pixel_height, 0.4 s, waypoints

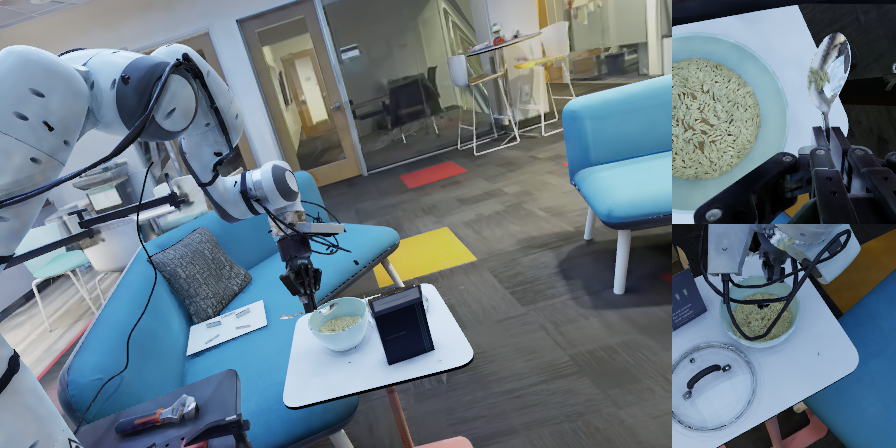R -192 455 815, 4 86 -51, -43 -45 -78, 5. Camera 601, -9 32 94, 96 28 0

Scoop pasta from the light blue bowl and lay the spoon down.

R309309152499545503495
